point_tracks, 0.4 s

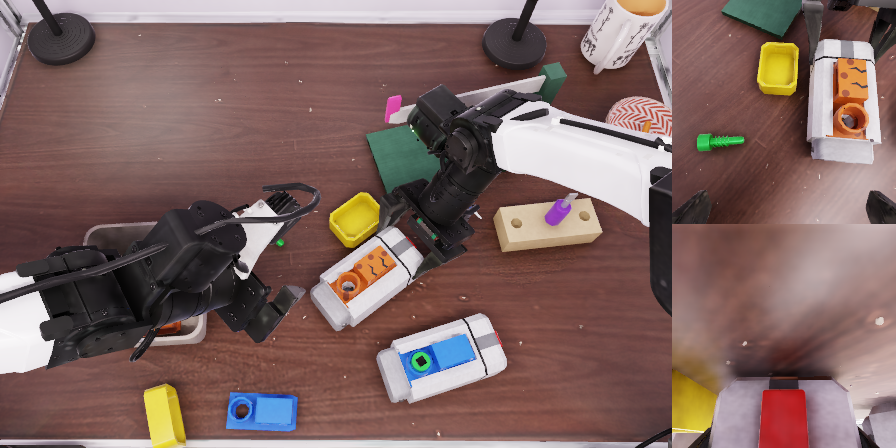R 91 38 738, -44 65 62, 61 72 -33, 74. L -79 50 634, 49 -8 87, 68 66 -32, 93. Camera 723, 0 -43 -90
0: (451.9, 191.7, 0.664)
1: (380.5, 226.9, 0.754)
2: (424.4, 277.1, 0.723)
10: (197.4, 284.7, 0.530)
11: (301.1, 300.1, 0.616)
12: (240.4, 234.7, 0.652)

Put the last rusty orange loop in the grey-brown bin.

0: (451.9, 191.7, 0.664)
1: (389.9, 237.7, 0.747)
2: (414.3, 265.6, 0.730)
10: (277.7, 290.9, 0.531)
11: (368.2, 315.7, 0.615)
12: (310.2, 243.8, 0.654)
